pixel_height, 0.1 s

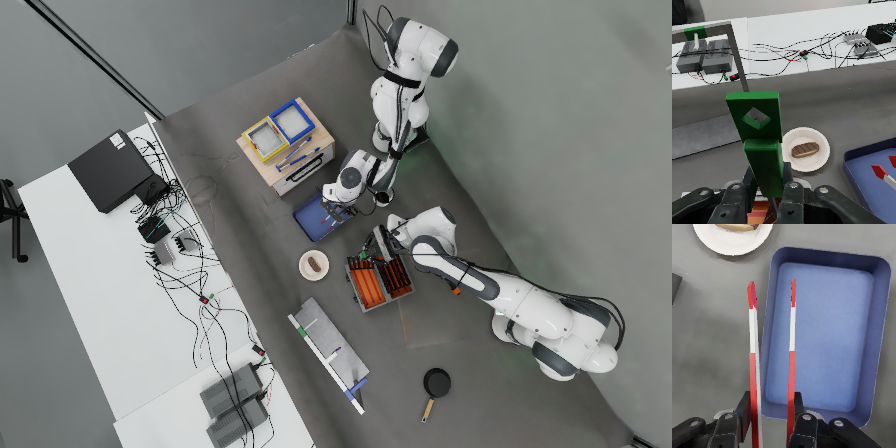R 29 1298 290, -7 100 -5, -71 -1 71, 34. L 104 1163 79, -70 64 -31, -38 3 92, 20. Camera 1479, 0 99 17, 100 0 0

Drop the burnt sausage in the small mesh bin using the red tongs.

R333215155495514504499 L362254320500500501480
